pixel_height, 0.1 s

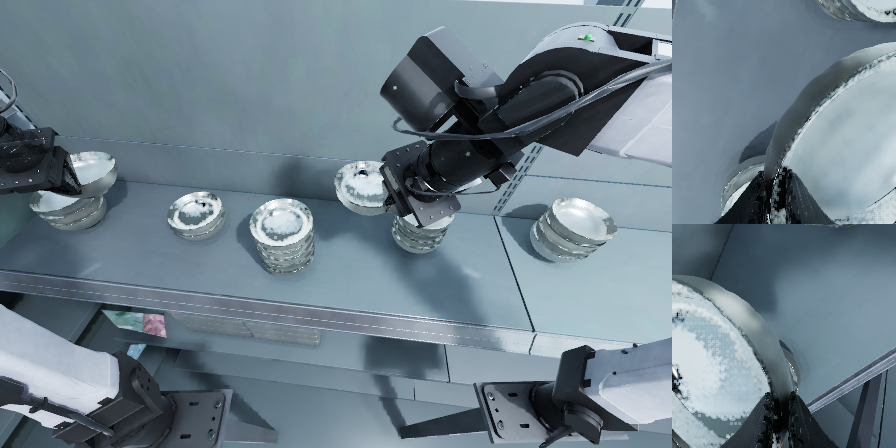R 91 296 285, -24 88 40, 44 47 -77, 10. L -455 328 345, -8 96 28, -26 -30 92, 11. Camera 527, 1 77 64, 100 -2 0

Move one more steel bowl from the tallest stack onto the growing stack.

R368198241503493500490 L054176208506496501489
